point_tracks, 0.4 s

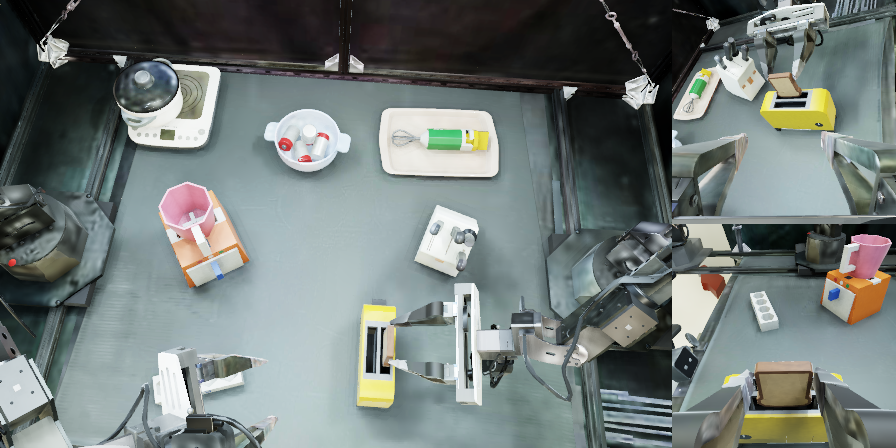R 83 160 726, -92 10 39, 8 -90 42, 43. L -83 190 608, 75 -11 65, 16 99 -1, 60. Camera 877, 2 -41 -91
0: (488.4, 340.9, 0.680)
1: (396.4, 366.2, 0.713)
2: (397.8, 319.6, 0.740)
10: (160.1, 430.4, 0.531)
11: (268.1, 426.8, 0.608)
12: (257.0, 357.1, 0.609)

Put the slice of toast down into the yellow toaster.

0: (486.3, 340.3, 0.686)
1: (395.9, 350.5, 0.728)
2: (396.3, 335.9, 0.737)
10: (160.1, 430.4, 0.531)
11: (268.2, 426.9, 0.608)
12: (257.0, 357.0, 0.609)
